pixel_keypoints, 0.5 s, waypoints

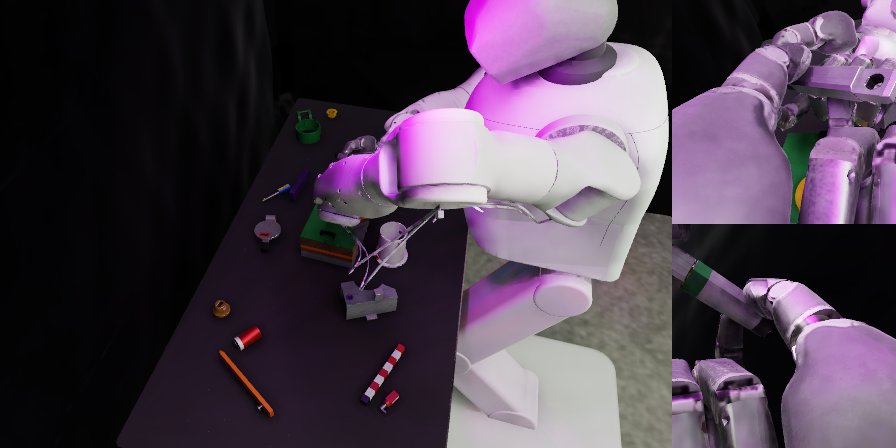R 14 -150 1183, -45 -3 -89, 30 -95 -13, 12, tips -45 -84 196, -44 -102 196, -28 -77 98, -6 -78 91, 12 -85 82. L 52 -132 1150, 20 -78 59, 44 61 66, 23, tips -46 81 195, -45 112 195, -26 79 99, -6 81 93, 13 87 83. Camera 994, 0 -69 -72

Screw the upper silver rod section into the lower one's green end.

R529408499505408499507394500t500500500i500500500 L513468493526416494522405508t502505498i502494498
